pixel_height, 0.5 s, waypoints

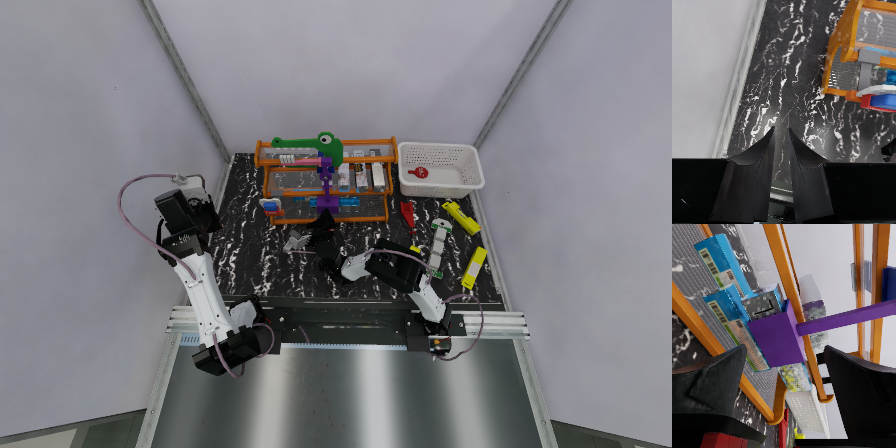R -56 833 494, -27 -1 96, 28 -96 7, 84. L -374 678 409, -16 57 81, 98 -1 20, 15. Camera 975, -1 87 49, 100 1 0

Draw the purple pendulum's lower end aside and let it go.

R322220122512490467501 L214216297500500500499
